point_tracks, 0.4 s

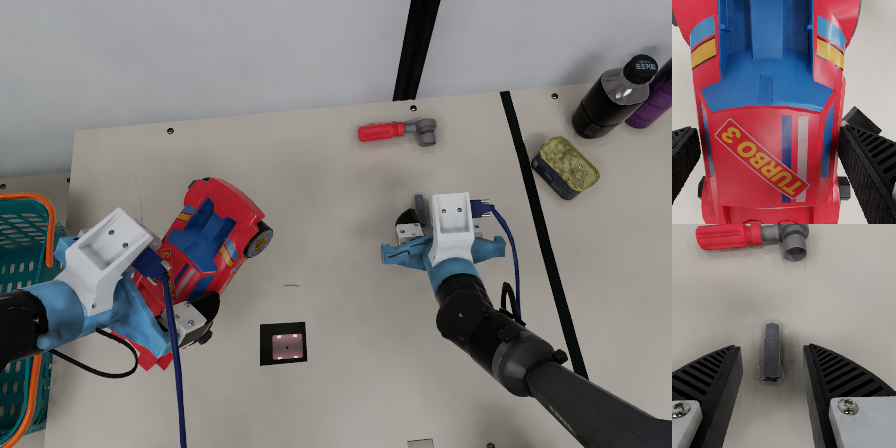R 143 -11 716, -3 -51 86, 100 -6 0, 41. L -191 60 563, 39 -13 91, 76 61 -23, 94. Camera 723, -1 -33 -94
0: (447.3, 261.9, 0.612)
1: (409.0, 218.1, 0.716)
2: (448.8, 215.7, 0.715)
10: (91.8, 301.7, 0.453)
11: (210.4, 304.6, 0.550)
12: (146.5, 244.5, 0.576)

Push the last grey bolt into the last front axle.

0: (440.0, 264.7, 0.636)
1: (404.4, 221.6, 0.739)
2: (442.1, 219.3, 0.739)
10: (91.8, 301.8, 0.453)
11: (198.5, 293.6, 0.554)
12: (157.5, 255.0, 0.571)
